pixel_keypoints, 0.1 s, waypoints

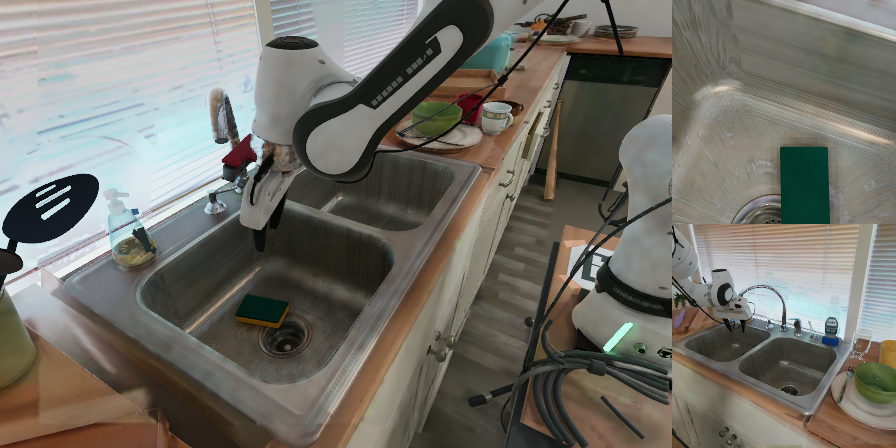R -131 17 672, -23 76 61, 20 -57 79, 67. Camera 445, -3 -82 -58

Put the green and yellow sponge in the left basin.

done
